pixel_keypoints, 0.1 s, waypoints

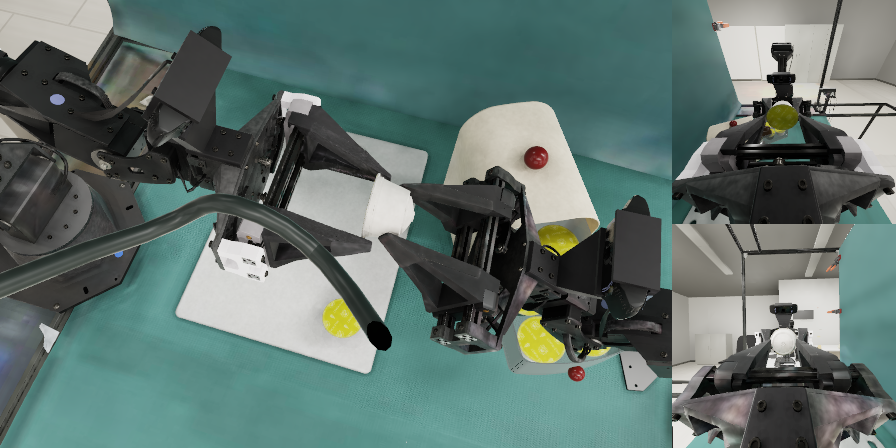R 53 -6 433, -83 -44 -34, 28 -86 43, 41. L 25 -13 436, 96 26 -10, -28 86 -43, 56. Camera 737, 0 -45 -89

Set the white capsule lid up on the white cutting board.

R680582499561530505575448495 L387417499520526508540427495
